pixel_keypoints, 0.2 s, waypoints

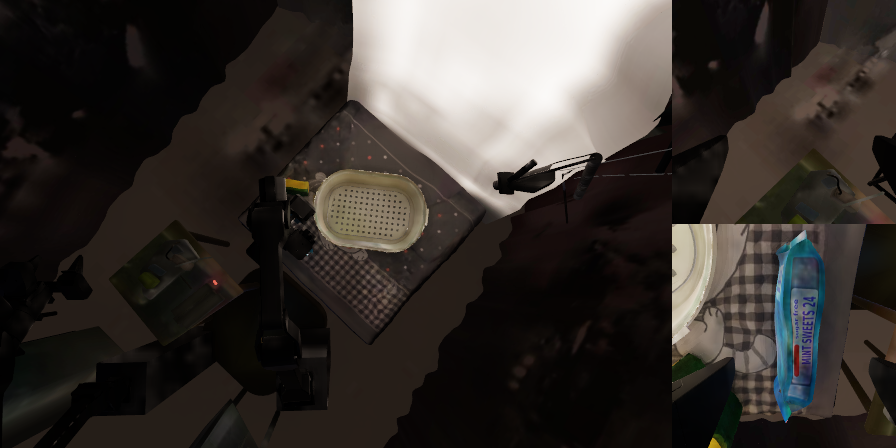R -131 25 1003, 0 13 99, -66 75 -10, 80. L -599 79 845, 0 -68 73, 100 0 -1, 86. Camera 1119, 0 -12 -99

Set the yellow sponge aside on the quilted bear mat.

R443503500462483499436532502 L192623500249554500200554500
